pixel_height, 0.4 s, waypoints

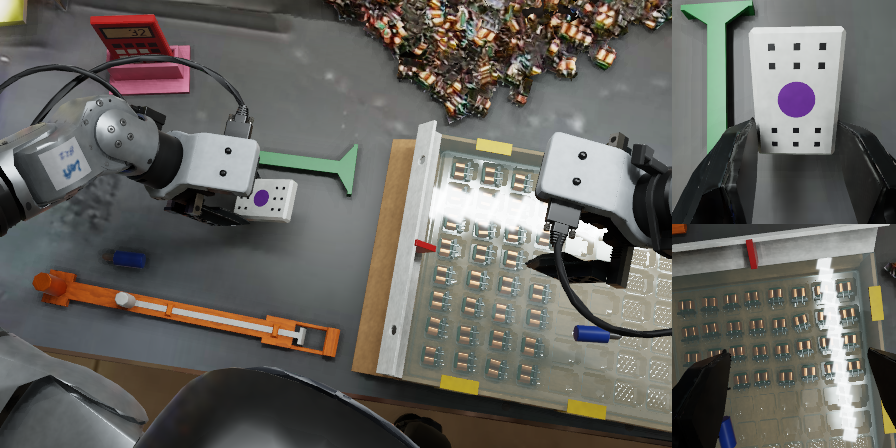R 181 583 143, -48 87 13, 28 2 96, 78. L -91 679 187, 60 80 -9, -18 3 -98, 42. Camera 724, 0 97 23, 100 0 0

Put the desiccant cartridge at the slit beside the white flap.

R549217142500500500501 L299210039502500514488
